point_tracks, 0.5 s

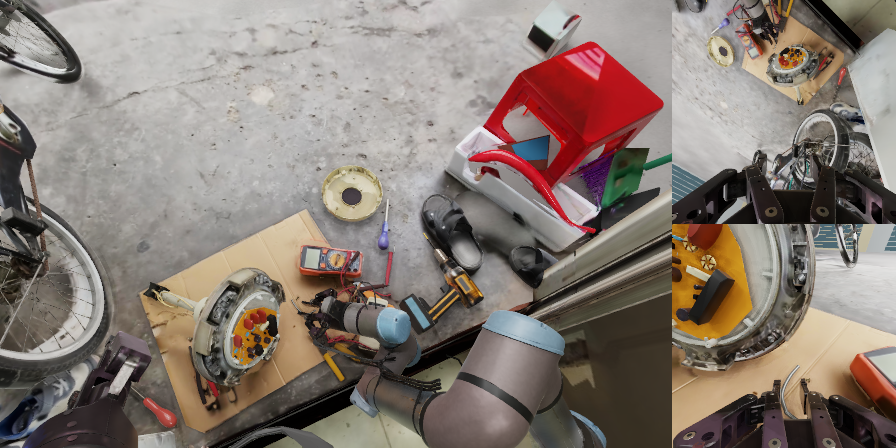R -87 239 1102, -74 2 67, 33 -86 39, 26. L -236 150 393, -42 -16 90, -53 85 -9, 57. Camera 1138, 0 -42 -91
0: (337.0, 314.9, 1.022)
1: (302.2, 316.8, 1.093)
2: (308.1, 301.6, 1.111)
10: (79.9, 456.1, 0.285)
11: (77.7, 407.3, 0.389)
12: (122.2, 339.9, 0.396)

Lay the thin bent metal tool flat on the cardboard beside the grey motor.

0: (335.0, 315.7, 1.027)
1: (302.2, 313.3, 1.103)
2: (304.8, 306.5, 1.111)
10: (79.7, 456.0, 0.285)
11: (77.5, 407.4, 0.389)
12: (122.2, 339.7, 0.396)
